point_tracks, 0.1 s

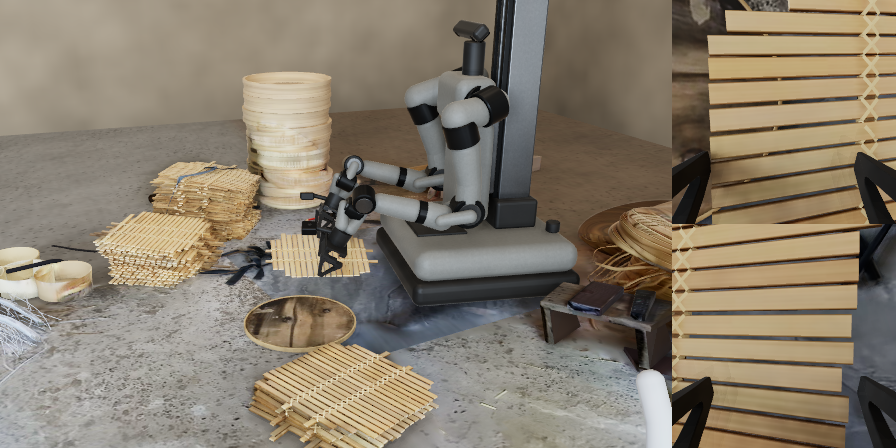R -55 29 2212, -45 89 6, -12 -13 98, 90. L -41 113 1975, -48 74 47, -1 -54 84, 90. Base. Camera 908, 0 -94 -34
0: (335.6, 199.4, 2.205)
1: (320.4, 235.4, 2.158)
2: (317.1, 230.6, 2.266)
10: (342.0, 232.7, 1.919)
11: (321.7, 252.3, 2.021)
12: (321.4, 275.0, 1.929)
base: (0.000, 0.000, 0.000)

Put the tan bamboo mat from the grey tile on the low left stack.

0: (335.6, 199.5, 2.205)
1: (320.4, 235.4, 2.158)
2: (317.1, 230.7, 2.265)
10: (342.1, 232.7, 1.919)
11: (321.7, 252.3, 2.021)
12: (321.4, 274.9, 1.930)
base: (0.006, 0.003, 0.019)
